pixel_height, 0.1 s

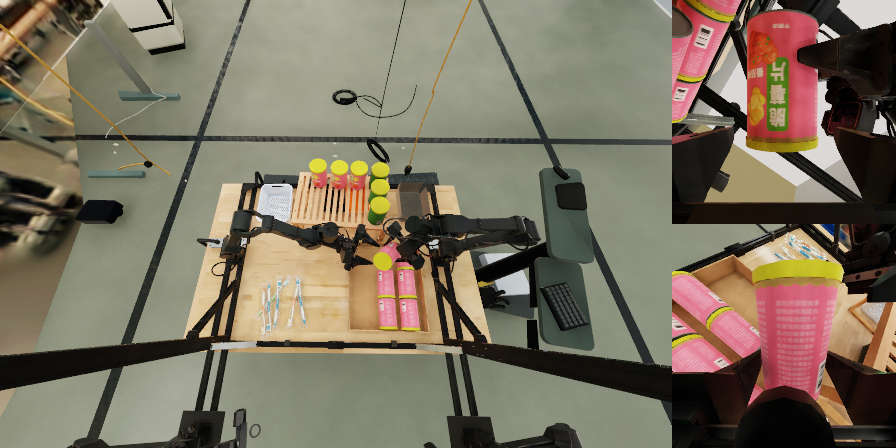R 201 847 253, -63 75 -18, -57 -28 77, 68. L 130 816 239, 95 7 -32, 25 -79 57, 79. Camera 1014, -1 91 41, 100 1 0

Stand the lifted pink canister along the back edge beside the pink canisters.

R391253168500500500490 L377255198500500500501
